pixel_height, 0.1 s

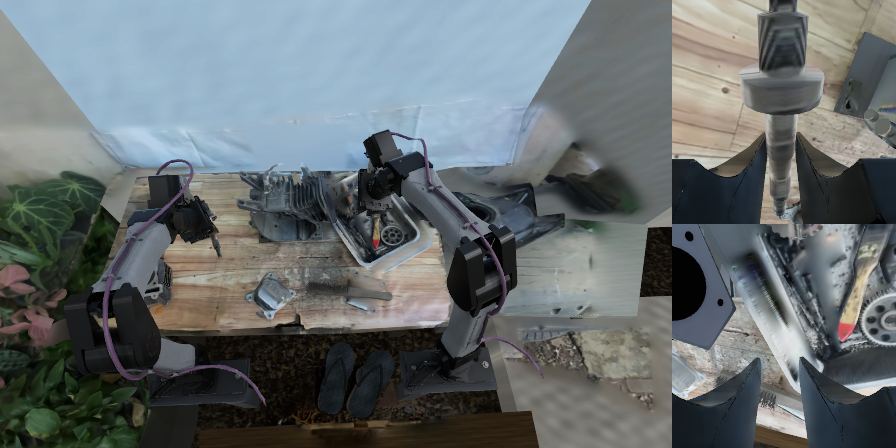R 72 774 496, -29 89 35, 96 29 7, 28. L -332 816 457, 6 83 55, 89 -30 35, 20. Camera 925, 0 86 51, 100 0 0

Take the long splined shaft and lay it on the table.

R370210126498507487501 L205222097496501510486
